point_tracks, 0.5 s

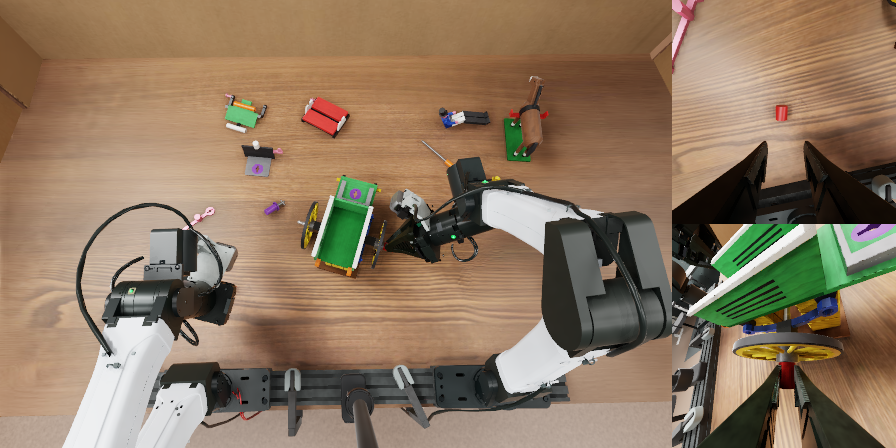R 110 42 755, -79 31 53, 24 -63 74, 16. L -216 134 707, 6 15 99, 97 23 -10, 39. Camera 791, 0 -32 -95
0: (449.5, 226.3, 0.692)
1: (390.6, 251.5, 0.742)
2: (393.0, 239.3, 0.768)
10: (190.5, 299.3, 0.589)
11: (233.9, 300.4, 0.705)
12: (203.9, 292.4, 0.710)

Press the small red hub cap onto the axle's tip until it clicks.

0: (449.5, 226.2, 0.692)
1: (391.2, 248.6, 0.748)
2: (392.5, 241.8, 0.762)
10: (206.8, 249.3, 0.609)
11: (237.6, 280.6, 0.712)
12: (208.0, 273.1, 0.716)
